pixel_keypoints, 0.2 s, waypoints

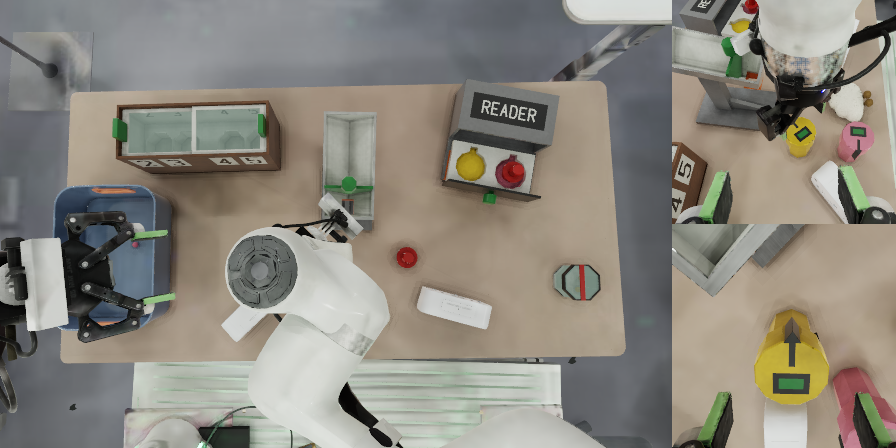R -63 72 704, 2 8 100, 70 71 -6, 76. L -215 52 493, 76 -8 64, 17 98 -8, 69. Camera 845, -1 -8 -100

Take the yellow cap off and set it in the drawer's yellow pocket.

R458562528447530523485588523 L216586500337615500327507501
